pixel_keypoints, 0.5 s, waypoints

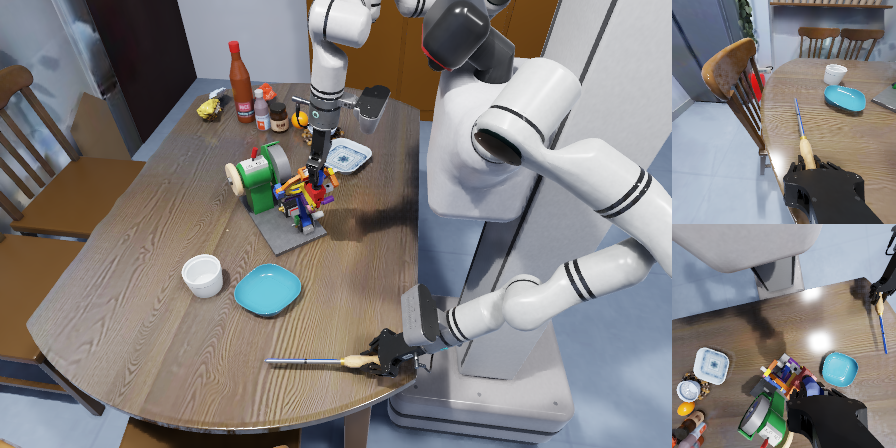R -40 -105 881, -12 62 78, -32 72 -62, 26. L 62 263 809, -69 47 55, 5 -73 68, 21. Camera 807, -1 -70 -71

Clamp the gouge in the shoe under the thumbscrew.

R487357500484417497478434502 L575633436539616480535630508
